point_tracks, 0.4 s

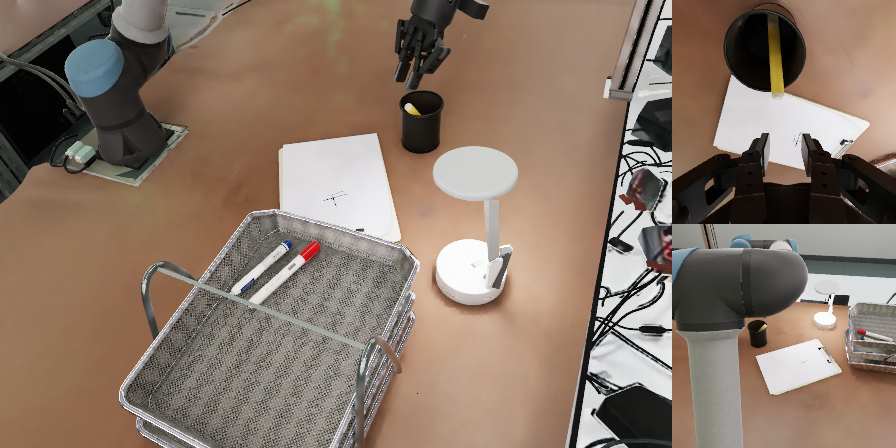R 133 -272 947, -27 77 57, 46 63 -63, 30. Camera 729, -10 -66 -74
0: (432.6, 11.0, 0.878)
1: (400.6, 70.7, 0.963)
2: (415.2, 82.8, 0.932)

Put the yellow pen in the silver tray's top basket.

0: (435.2, 10.9, 0.897)
1: (402.9, 70.6, 0.978)
2: (419.2, 81.8, 0.948)
